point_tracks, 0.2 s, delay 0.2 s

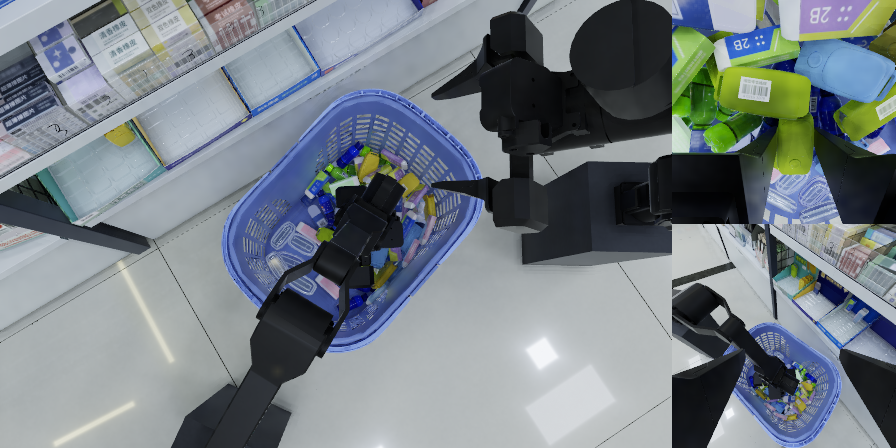R 106 -82 494, -76 7 65, 3 -99 14, 86. L 30 30 1004, -4 9 100, 5 100 -8, 30. Camera 1058, 0 -15 -99
0: (576.0, 113.7, 0.416)
1: (444.6, 192.9, 0.487)
2: (444.5, 87.4, 0.501)
10: (356.2, 235.4, 0.884)
11: (351.8, 251.8, 1.002)
12: (350.5, 226.7, 1.006)

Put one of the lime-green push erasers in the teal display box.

0: (576.3, 113.7, 0.416)
1: (444.7, 192.8, 0.487)
2: (444.6, 87.3, 0.501)
10: (352.9, 234.8, 0.862)
11: (348.8, 250.5, 0.979)
12: (347.5, 227.1, 0.983)
